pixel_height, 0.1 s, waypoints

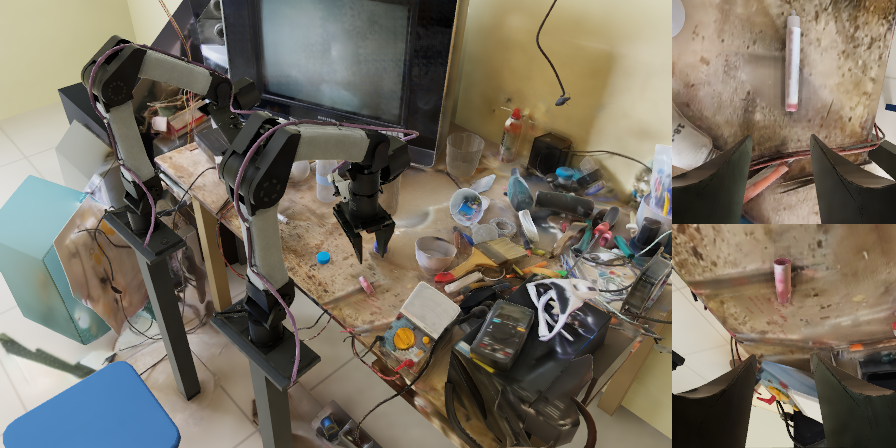R 69 785 841, 0 100 1, 92 0 39, 45. L -204 805 1144, 54 74 -41, -62 1 -78, 46. Camera 894, 0 64 77, 100 0 0

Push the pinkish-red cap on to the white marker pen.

R369256098499497500499 L257180084496503498499
